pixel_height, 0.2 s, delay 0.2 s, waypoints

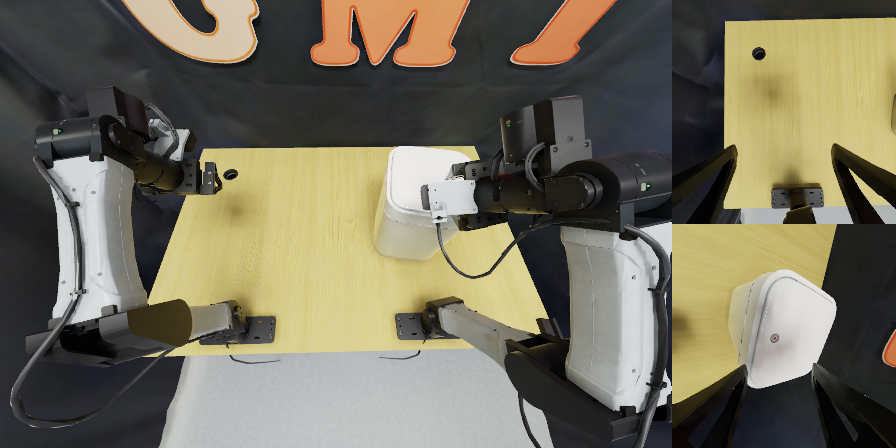R 234 374 276, -11 82 56, -17 -57 81, 68. L -316 425 344, 0 89 46, 100 0 1, 98. Camera 738, 1 87 50, 100 -1 0

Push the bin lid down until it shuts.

done
